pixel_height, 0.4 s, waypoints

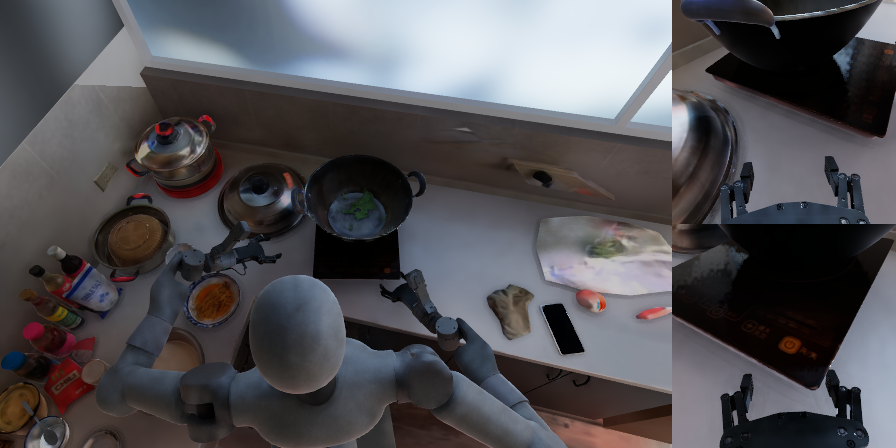R 153 1199 524, -49 38 78, 84 -2 54, 70. L -236 1122 615, 77 43 47, 52 0 -85, 69. Camera 1235, -2 85 53, 100 3 0

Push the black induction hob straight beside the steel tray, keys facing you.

R383287041500500502500 L272247113500500500501
